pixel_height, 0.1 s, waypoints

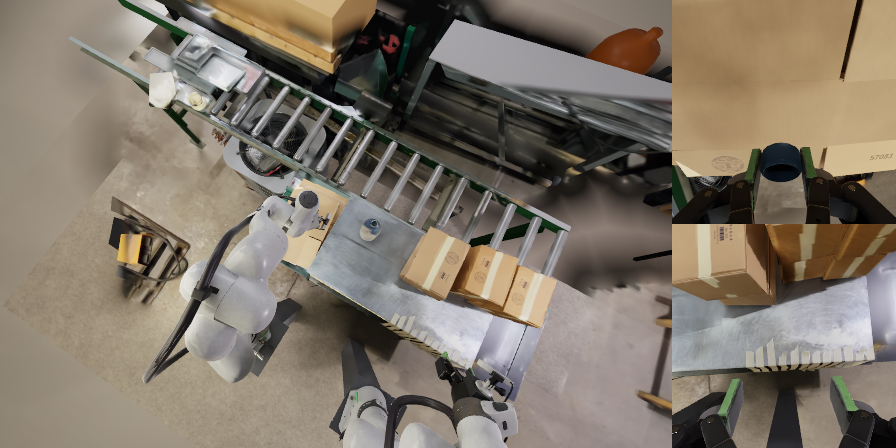R 362 834 -243, 23 89 39, 85 1 -53, 74. L -155 1183 292, -18 98 6, -38 -2 -92, 34. Camera 1219, 0 98 21, 100 0 0

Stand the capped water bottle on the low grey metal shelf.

R450348384501496510491 L307217062493501482466
